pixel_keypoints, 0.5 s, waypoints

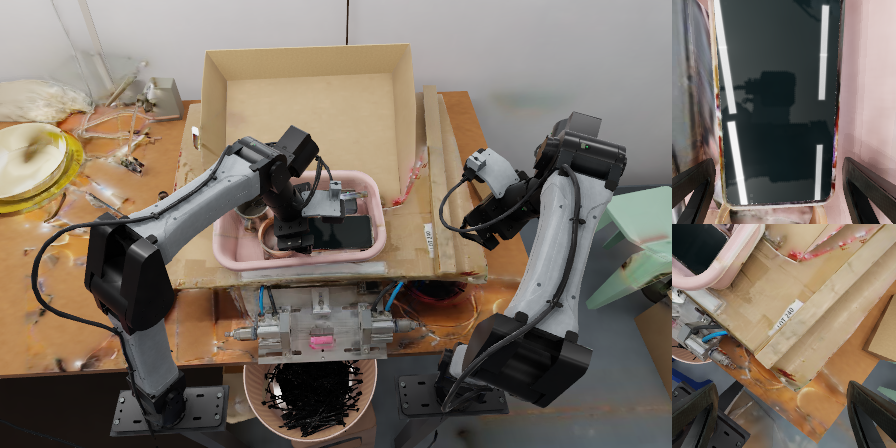R 251 -13 714, -28 20 94, 73 -59 35, 89. L -61 12 840, 28 46 84, 6 87 -49, 87. Camera 910, 0 -57 -82

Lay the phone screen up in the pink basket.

R694461501625517500662461501 L447457489470537491469472489
